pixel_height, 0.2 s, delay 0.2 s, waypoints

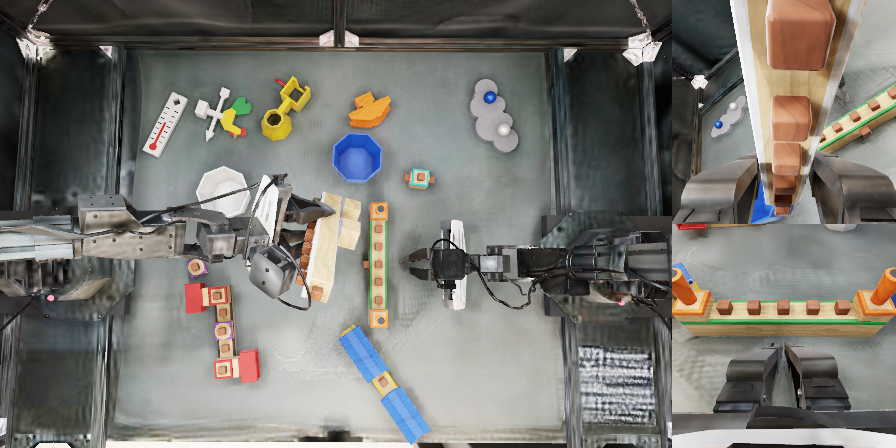R 132 837 8, -81 58 0, 0 1 100, 0. L -11 670 67, 85 52 9, -26 56 -78, 31. Camera 864, 1 100 10, 100 -1 0

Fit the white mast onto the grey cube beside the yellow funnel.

R405264029500501500500 L328224201499500498487
